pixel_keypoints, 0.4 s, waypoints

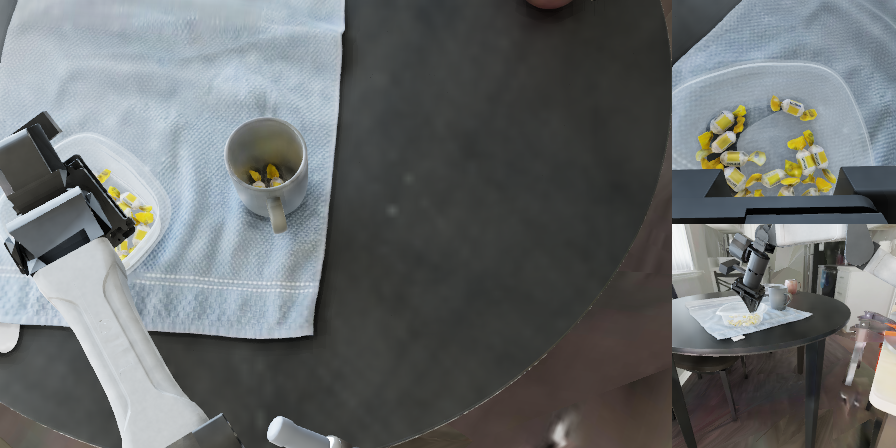R -252 15 1019, -16 -13 98, 80 -60 4, 27. Camera 1003, 0 -36 -93

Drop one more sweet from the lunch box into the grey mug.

R270550530261544527298505527
